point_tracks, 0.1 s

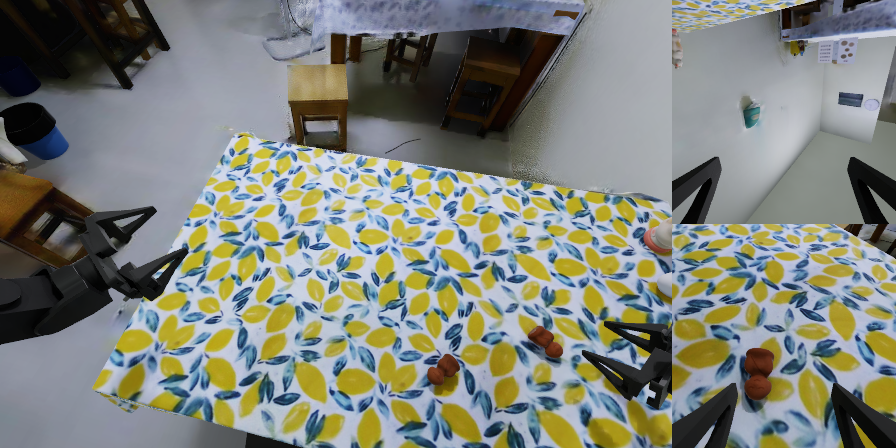R 464 205 522, -50 -24 83, 77 -57 29, 73. L -273 14 473, 72 -57 39, -69 -64 34, 99. Base. Camera 646, 0 -52 -86
0: (706.9, 389.8, 0.422)
1: (587.7, 359.9, 0.508)
2: (615.0, 323.5, 0.535)
10: (83.7, 281.5, 0.426)
11: (145.7, 209.2, 0.494)
12: (182.7, 258.1, 0.453)
base: (0.000, 0.000, 0.000)

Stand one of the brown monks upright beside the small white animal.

0: (702.3, 394.7, 0.422)
1: (583.8, 363.3, 0.508)
2: (612.0, 326.9, 0.535)
10: (83.7, 281.4, 0.426)
11: (145.7, 209.1, 0.494)
12: (182.9, 258.2, 0.453)
